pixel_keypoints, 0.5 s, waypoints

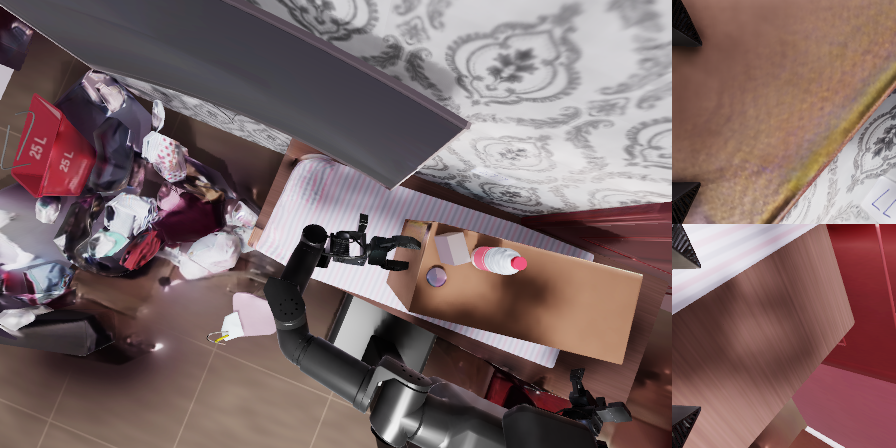R 913 561 1205, 67 -26 70, 50 85 -16, 103. L 260 103 1044, 98 14 10, 17 -61 -77, 103. Camera 1433, 0 -4 -100

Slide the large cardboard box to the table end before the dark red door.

R748765500743712499763755501 L549541494593534495580564489
